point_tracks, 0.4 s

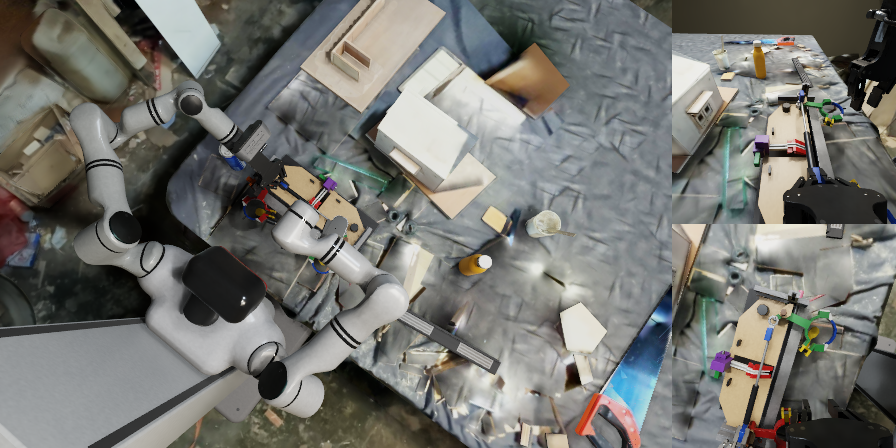R -113 27 1130, -13 9 99, -35 93 -13, 31. L -141 -105 1197, 56 54 63, -60 79 -13, 9. Camera 1321, 0 -17 -98
0: (293.2, 230.9, 1.012)
1: (295.0, 225.2, 1.134)
2: (287.6, 243.9, 1.127)
10: (252.6, 156.3, 1.122)
11: (279.8, 188.9, 1.195)
12: (286.5, 180.5, 1.199)

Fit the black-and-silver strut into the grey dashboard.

0: (293.2, 230.9, 1.012)
1: (295.0, 225.1, 1.134)
2: (287.6, 244.0, 1.127)
10: (255.8, 157.1, 1.135)
11: (283.1, 188.4, 1.209)
12: (287.7, 182.8, 1.211)
